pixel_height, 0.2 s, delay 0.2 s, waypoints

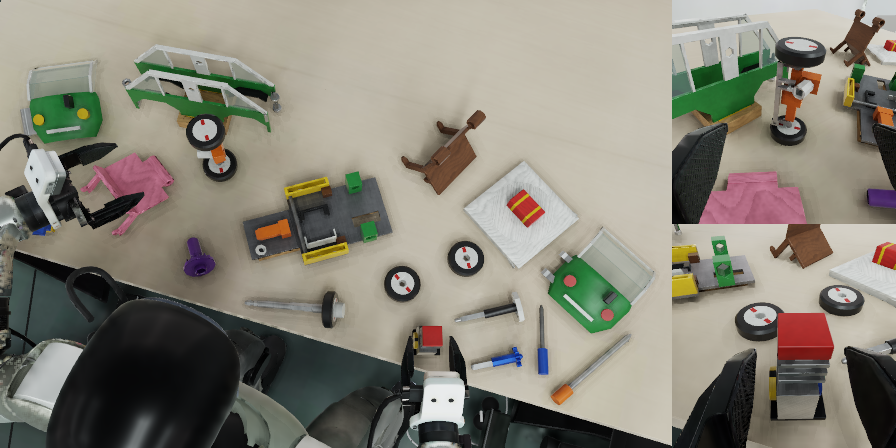R 123 877 109, 1 25 97, 100 -1 0, 50. L -284 804 326, 84 16 51, 53 -9 -84, 82. Camera 928, 0 95 30, 100 0 0

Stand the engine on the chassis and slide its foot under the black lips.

R429336046499500500495
